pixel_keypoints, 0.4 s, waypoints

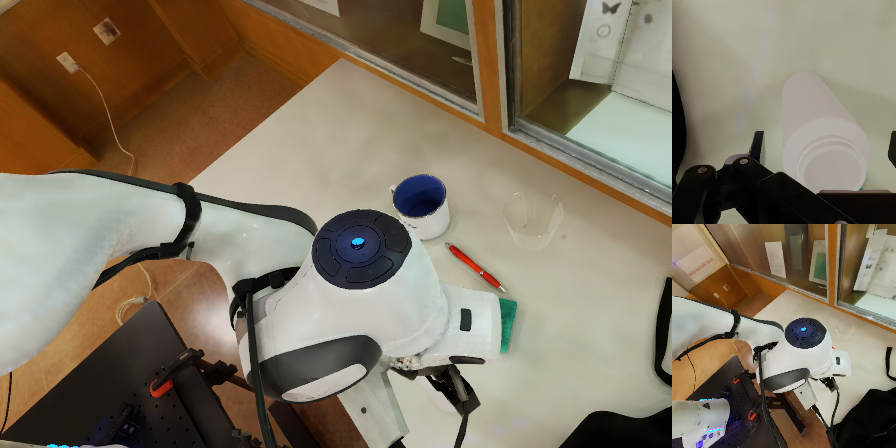R 132 193 584, 34 52 78, -50 -60 62, 87. Camera 730, -34 -53 -78

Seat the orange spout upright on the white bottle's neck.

R566635393614744406563642413
